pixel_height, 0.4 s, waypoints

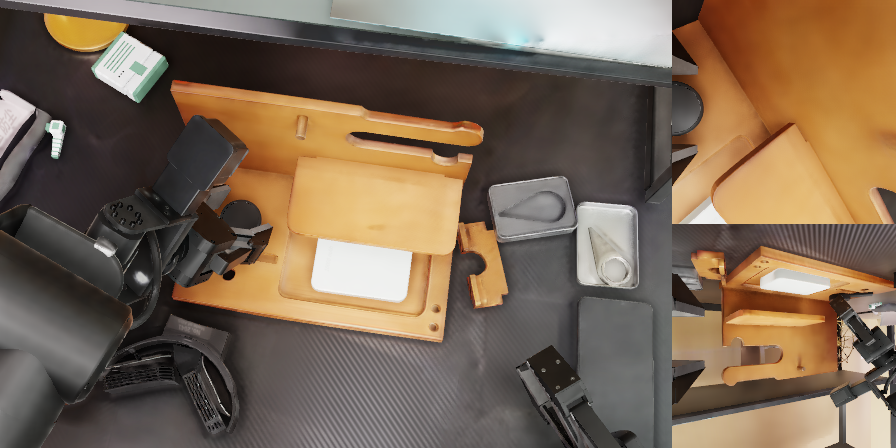R 180 733 104, -49 0 87, 0 -100 0, 34. L -98 800 268, 42 80 44, 72 0 -69, 53. Camera 834, 0 95 31, 100 0 0

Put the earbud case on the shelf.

R543370101500501500501 L200194061508496494502
